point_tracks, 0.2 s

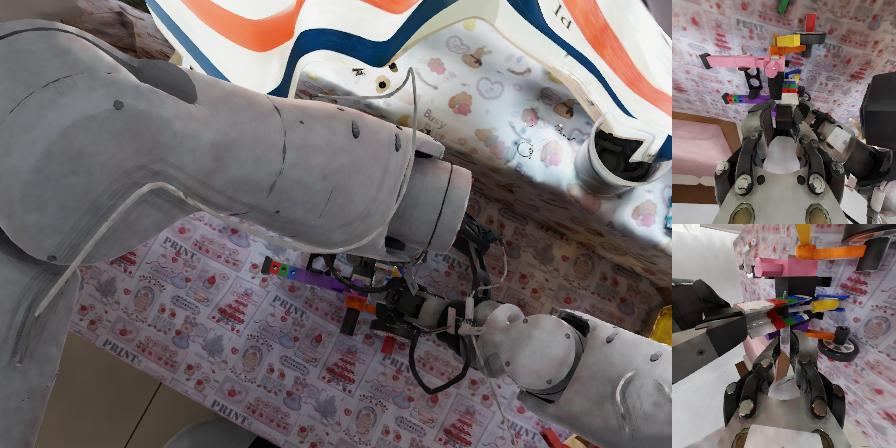R 55 87 911, -69 -23 69, 61 35 72, 12. L 55 32 868, -2 22 98, 96 28 -4, 22. Camera 1030, 0 -23 -97
0: (458.0, 325.2, 0.828)
1: (373.0, 290.4, 0.900)
2: (387.5, 297.6, 0.923)
10: (391.8, 229.7, 0.751)
11: (399.4, 256.1, 0.867)
12: (365.4, 246.3, 0.869)

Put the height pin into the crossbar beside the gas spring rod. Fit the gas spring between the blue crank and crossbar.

0: (458.2, 325.0, 0.828)
1: (370.5, 289.5, 0.896)
2: (389.8, 298.9, 0.926)
10: (391.8, 229.5, 0.751)
11: (390.6, 253.5, 0.867)
12: (374.2, 248.8, 0.868)
